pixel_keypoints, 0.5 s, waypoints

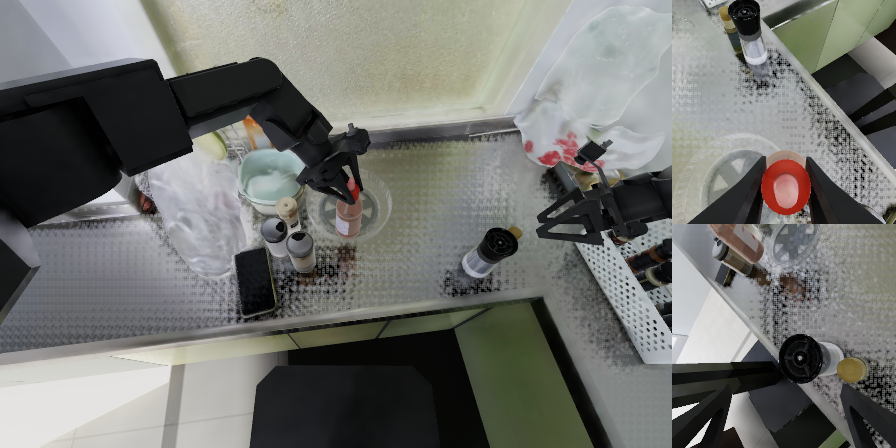R 357 0 509, -73 31 61, 55 -27 79, 84. L 31 -56 534, 63 64 45, -47 77 -44, 30. Base. Camera 639, 0 -49 -87

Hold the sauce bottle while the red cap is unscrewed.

R760453566679509531672470539 L472382503514463515519450490 B500500500
